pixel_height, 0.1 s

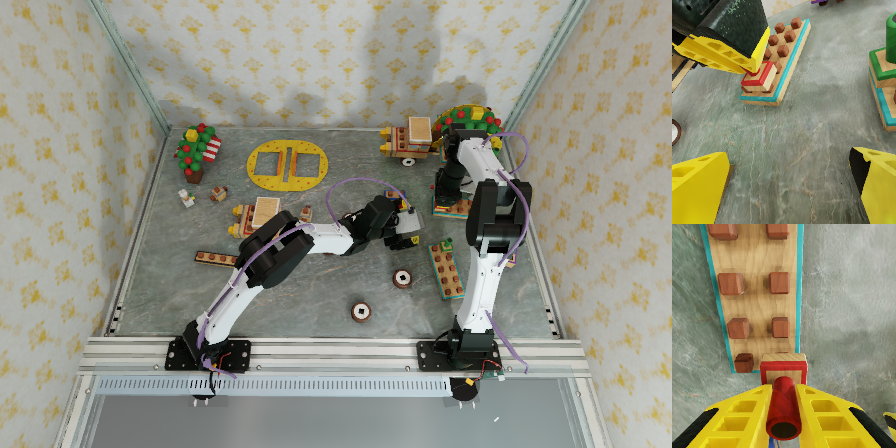R 312 890 583, 1 100 -2, -13 -2 -99, 15. L 218 906 519, 80 45 40, 24 38 -89, 82. Camera 954, 1 87 49, 100 -1 0

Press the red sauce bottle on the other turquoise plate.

R442200064501500500485 L411222048500500500501
